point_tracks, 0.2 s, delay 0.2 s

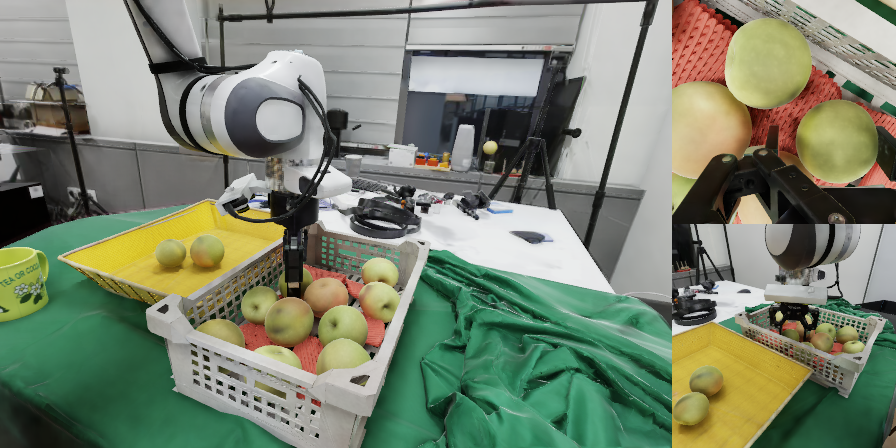R -71 102 554, -5 94 34, -10 -34 93, 70. Camera 357, 5 -94 -34
0: (295.2, 217.0, 0.513)
1: (293.9, 298.7, 0.513)
2: (294.8, 271.2, 0.596)

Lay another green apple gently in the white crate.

0: (274.2, 160.8, 0.513)
1: (272.6, 243.2, 0.508)
2: (276.7, 222.6, 0.598)
